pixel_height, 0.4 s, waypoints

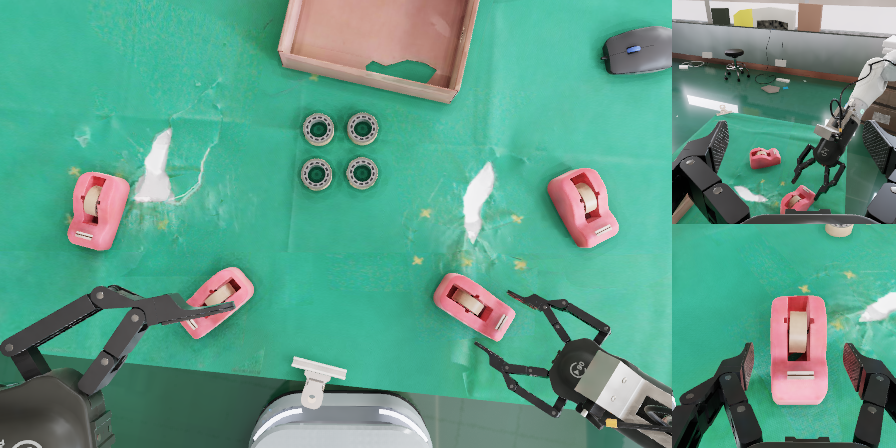R 196 660 -88, -70 56 45, 54 0 84, 73. L -47 284 -82, 98 8 17, 17 -2 -99, 100. Camera 709, -1 100 5, 100 1 0

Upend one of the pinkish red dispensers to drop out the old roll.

R473307022500500500499
